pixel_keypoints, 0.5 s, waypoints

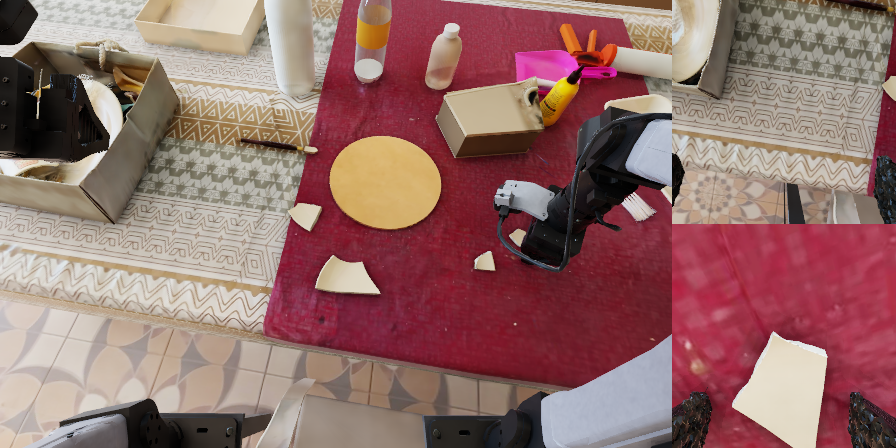R 335 32 591, 0 47 88, 50 -76 41, 69. L -269 -81 328, 0 2 100, 100 3 0, 94. Camera 551, 1 -46 -89

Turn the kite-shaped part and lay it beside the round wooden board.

R737478507688557510700507500 L098291499
